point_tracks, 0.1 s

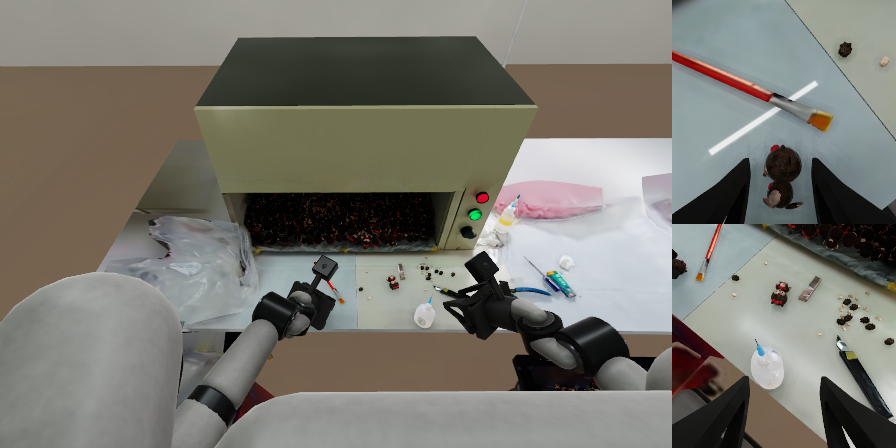R 243 155 673, -47 1 88, 80 -42 43, 44. L -30 187 786, 35 17 92, 83 40 -39, 39. Base. Camera 717, -1 -69 -72
0: (511.6, 313.8, 0.567)
1: (445.6, 308.8, 0.659)
2: (466.0, 292.3, 0.687)
10: (301.0, 305.9, 0.676)
11: (333.7, 309.3, 0.775)
12: (313.5, 297.0, 0.798)
base: (0.000, 0.000, 0.000)

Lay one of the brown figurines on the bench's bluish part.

0: (511.6, 314.0, 0.567)
1: (445.8, 308.6, 0.659)
2: (465.8, 292.4, 0.687)
10: (301.4, 306.8, 0.679)
11: (334.2, 310.2, 0.778)
12: (313.6, 297.7, 0.802)
